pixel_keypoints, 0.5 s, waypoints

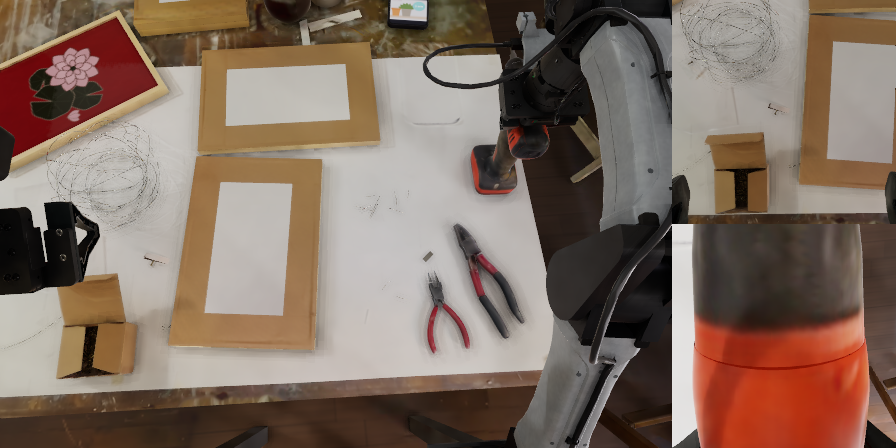R 267 -149 636, 6 20 98, 100 -2 -5, 46. L -284 11 414, -2 -14 99, 100 -6 1, 98. Camera 702, 0 -34 -94

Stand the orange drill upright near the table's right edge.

R716290517670355511684355516 L111562500
